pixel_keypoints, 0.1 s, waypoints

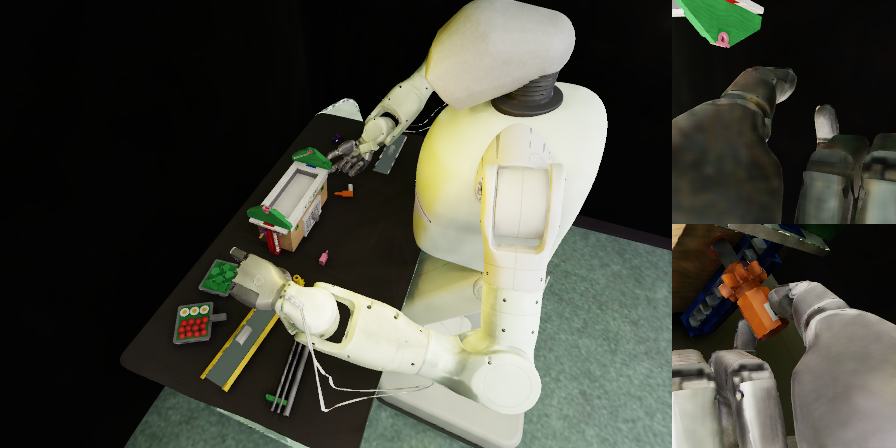R -35 -192 1172, -89 37 -26, -5 -66 -75, 19, tips -30 -83 197, -27 -107 197, -15 -76 100, 4 -80 92, 22 -87 79. L -186 82 757, -37 -8 92, -88 -29 -38, 28, tips -34 86 194, -32 120 193, -12 79 98, 5 80 91, 24 86 80. Camera 863, 0 -65 -76

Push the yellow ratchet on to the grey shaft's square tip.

R521399497490420493489412502t500500500i500500500l500500500 L424573500402551498426560501t500500500i500499500m500500500r500500500
